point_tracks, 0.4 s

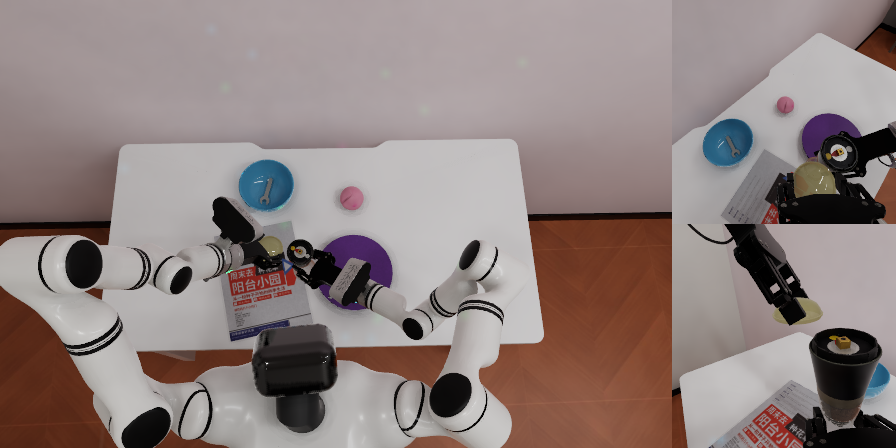R -75 88 1251, -75 -31 58, 55 -79 28, 35. L -143 50 1135, 37 -6 93, 68 69 -23, 56. Camera 1392, 1 -32 -95
0: (342.8, 281.2, 1.181)
1: (296.8, 271.5, 1.243)
2: (310.2, 252.2, 1.258)
10: (237.4, 254.0, 1.024)
11: (279.9, 260.3, 1.126)
12: (256.3, 235.0, 1.144)

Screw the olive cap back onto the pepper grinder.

0: (329.6, 280.8, 1.182)
1: (288.2, 265.6, 1.248)
2: (293.0, 258.7, 1.254)
10: (243.8, 254.3, 1.018)
11: (279.4, 253.1, 1.125)
12: (268.2, 241.6, 1.133)
